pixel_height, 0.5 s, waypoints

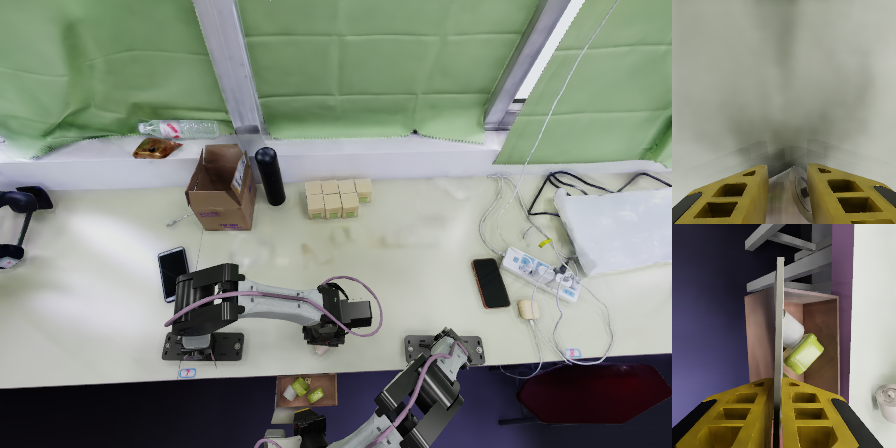R -72 946 -17, -37 76 53, -3 -59 81, 4. L -23 943 162, -5 99 -10, 100 5 -5, 22. Camera 967, 1 88 47, 100 -1 0

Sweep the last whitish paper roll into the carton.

R301418021500500500496 L323373027503494497501
